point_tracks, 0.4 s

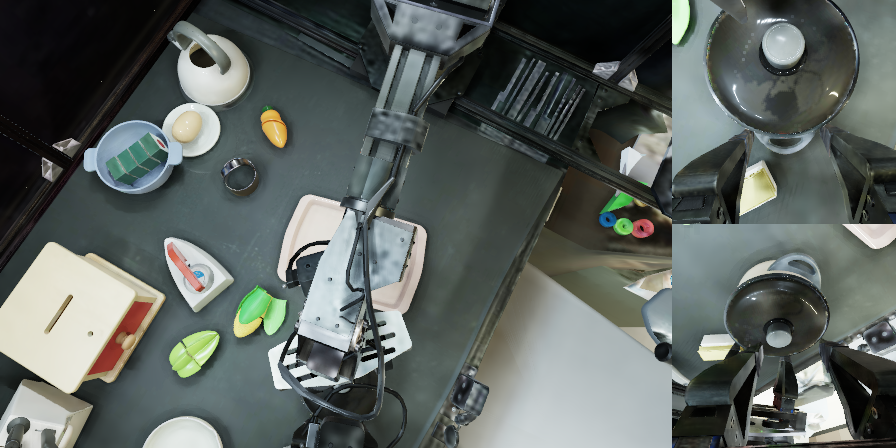R 13 185 549, 8 44 89, 96 -27 5, 48. L 0 282 602, 8 -32 94, 99 12 -4, 60. Camera 698, 0 -23 -97
0: (339.9, 352.7, 0.442)
1: (320.6, 376.7, 0.547)
2: (371.7, 361.6, 0.551)
10: (327.5, 506.5, 0.489)
11: (364.2, 429.8, 0.600)
12: (307.8, 421.7, 0.604)

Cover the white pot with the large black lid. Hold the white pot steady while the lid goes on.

0: (342.3, 333.6, 0.414)
1: (318.0, 364.4, 0.518)
2: (377.6, 347.4, 0.523)
10: (327.6, 506.4, 0.489)
11: (367.4, 430.1, 0.600)
12: (304.7, 421.1, 0.604)
